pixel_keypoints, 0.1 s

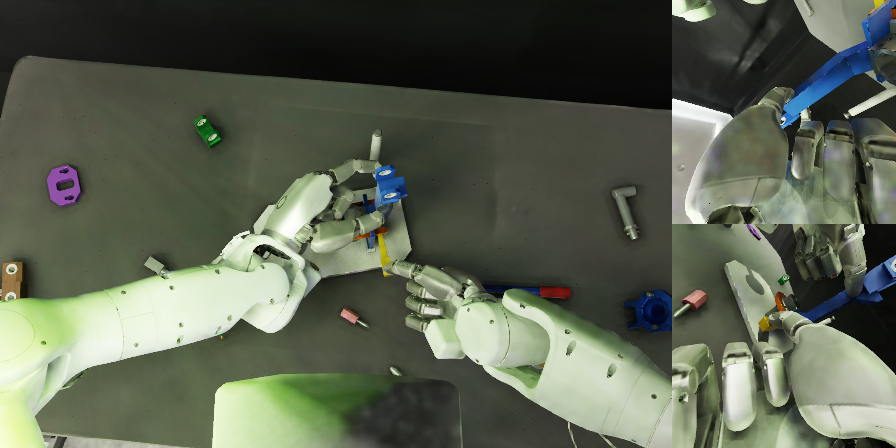R 76 63 1014, -93 -28 25, -18 -28 -94, 10, tips -46 -82 194, -45 -100 194, -29 -73 101, -9 -77 96, 10 -85 87. L 65 -40 936, 94 -10 32, -19 -94 28, 25, tips -44 80 195, -44 113 194, -23 80 98, -2 81 92, 15 86 84. Camera 1053, 0 -28 -96

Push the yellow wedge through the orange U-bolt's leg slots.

R630598500552564495551559505t500500500i500500500m500500500 L463467500546445496549466504i500500500m500500500
